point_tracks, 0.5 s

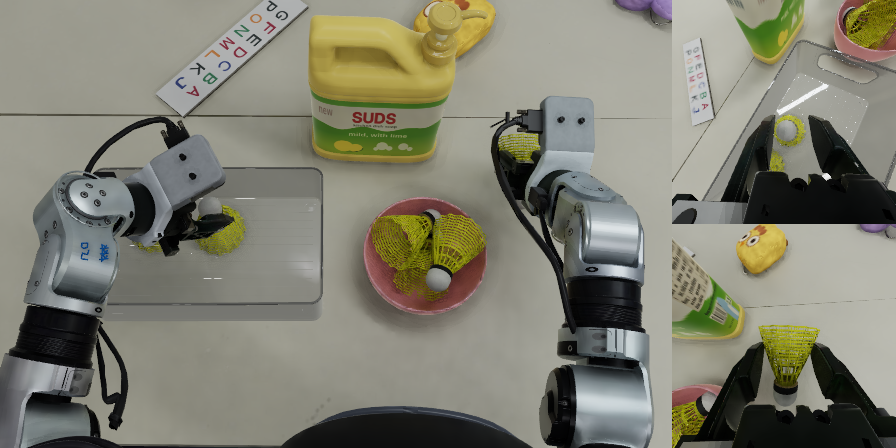R 209 -71 763, -8 -39 92, 99 6 12, 48. L -125 -21 716, 55 -7 83, 46 86 -24, 37. Camera 742, 0 -38 -92
0: (565.4, 198.8, 0.653)
1: (494.0, 158.7, 0.759)
2: (552.0, 163.1, 0.767)
10: (124.0, 209.9, 0.616)
11: (228.2, 227.5, 0.709)
12: (205.8, 181.7, 0.723)

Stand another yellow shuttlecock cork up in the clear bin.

0: (476.3, 138.9, 0.566)
1: (403.3, 106.0, 0.670)
2: (448.5, 141.0, 0.689)
10: (192.7, 238.7, 0.595)
11: (312.1, 203.8, 0.658)
12: (281.4, 143.6, 0.642)
